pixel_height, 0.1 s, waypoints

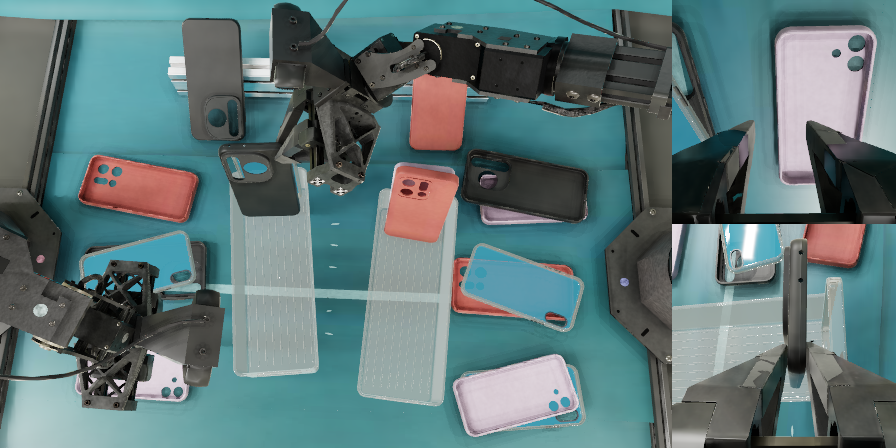R -67 598 261, -70 70 -15, -5 17 98, 9. L -237 704 65, 1 100 -1, -8 -1 -100, 28. Camera 790, -2 96 28, 100 2 0

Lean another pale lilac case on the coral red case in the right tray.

R287151182499500500491 L142339079502501502501
